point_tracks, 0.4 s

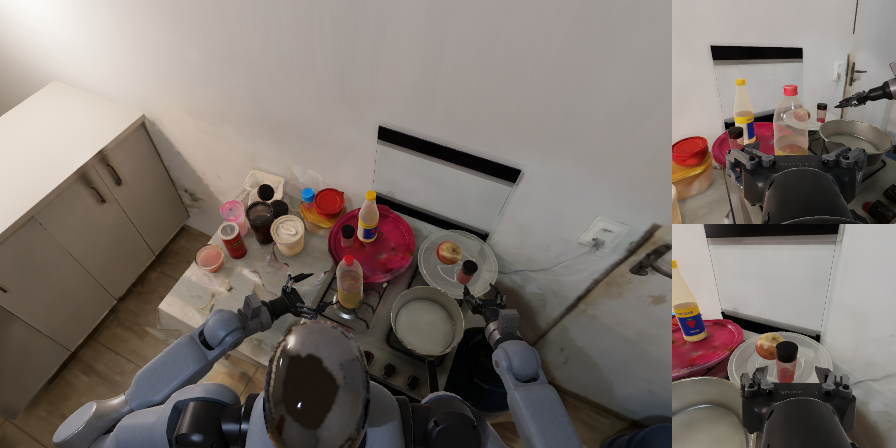R 424 183 1231, 0 -49 87, 100 -1 -1, 74. L -36 177 1158, 81 -29 51, 55 68 -48, 102. Camera 1422, -2 -57 -82
0: (490.6, 312.1, 1.126)
1: (462.0, 285.2, 1.231)
2: (493.4, 284.8, 1.230)
10: (286.3, 303.7, 1.096)
11: (335.3, 303.8, 1.128)
12: (312.0, 271.2, 1.187)

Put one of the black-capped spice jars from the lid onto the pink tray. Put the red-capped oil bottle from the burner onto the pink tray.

0: (488.4, 307.2, 1.142)
1: (460.5, 280.9, 1.247)
2: (491.3, 280.6, 1.246)
10: (293.7, 300.5, 1.107)
11: (342.1, 300.7, 1.139)
12: (318.8, 268.5, 1.198)
